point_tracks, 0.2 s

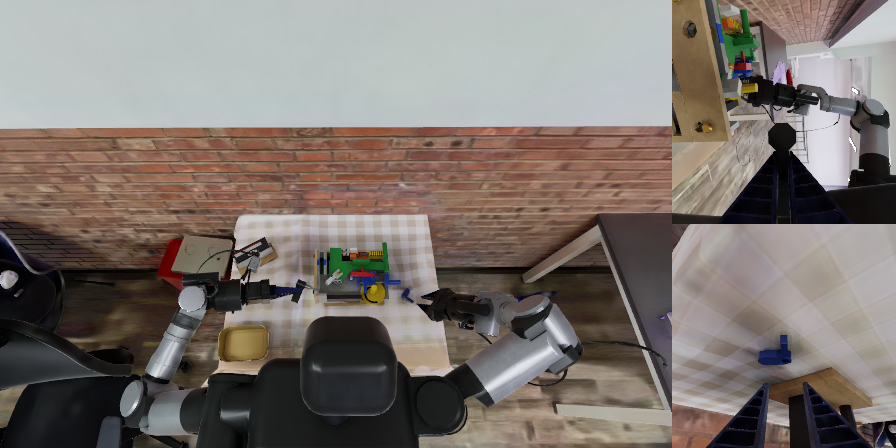R 308 279 1229, -41 12 90, -58 73 -36, 30. L -111 192 994, 97 -9 22, 17 -37 -91, 10. Camera 1296, 0 -45 -89
0: (444.6, 304.5, 1.120)
1: (424.7, 295.9, 1.238)
2: (417.9, 307.2, 1.220)
10: (255.7, 295.5, 0.968)
11: (298.1, 288.7, 0.980)
12: (297.5, 290.7, 1.007)

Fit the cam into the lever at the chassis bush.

0: (444.4, 304.7, 1.125)
1: (424.7, 295.9, 1.243)
2: (417.7, 307.4, 1.225)
10: (255.7, 295.6, 0.968)
11: (298.0, 289.1, 0.985)
12: (297.6, 290.4, 1.003)
